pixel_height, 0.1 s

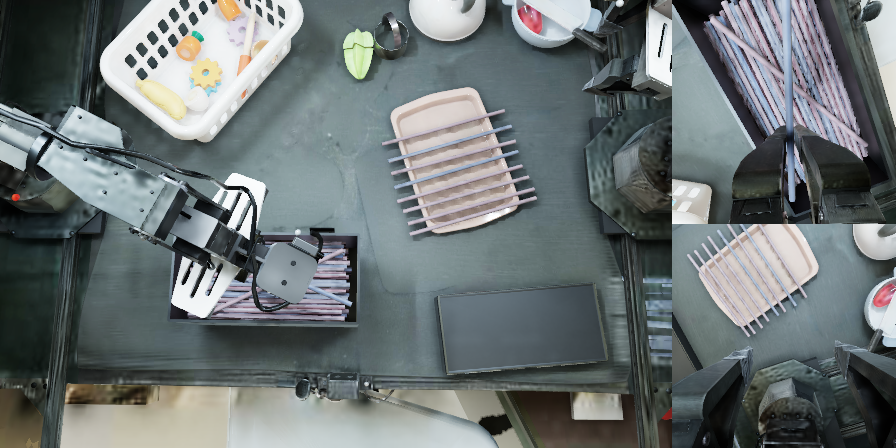R 273 560 302, -34 94 10, 28 0 96, 62. L -122 651 92, 19 98 -8, -39 0 -92, 3. Camera 838, -3 98 21, 100 3 0

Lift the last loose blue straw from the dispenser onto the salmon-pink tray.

R598059278500500500500 L263245197501492501497
